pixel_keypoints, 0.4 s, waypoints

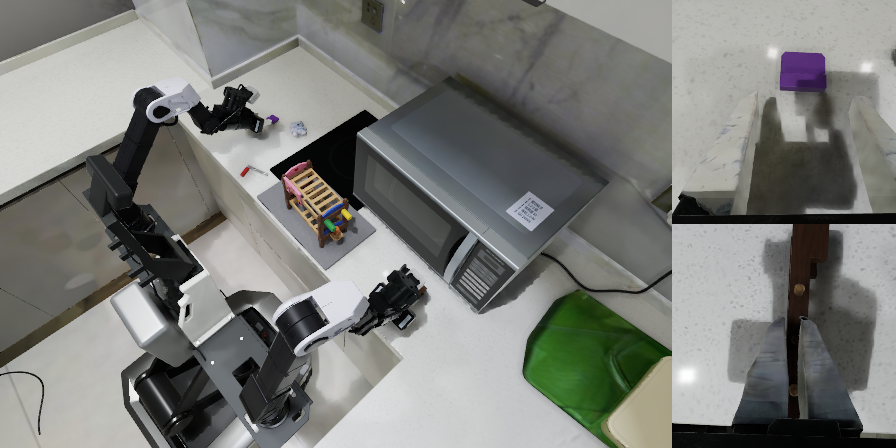R 166 196 982, 47 5 88, 65 65 -38, 11. L -253 -361 1342, 49 -27 83, 80 50 -32, 54. Camera 989, 0 -53 -85

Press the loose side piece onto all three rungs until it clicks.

R556621454567603460571614468 L403346500436351499418336501
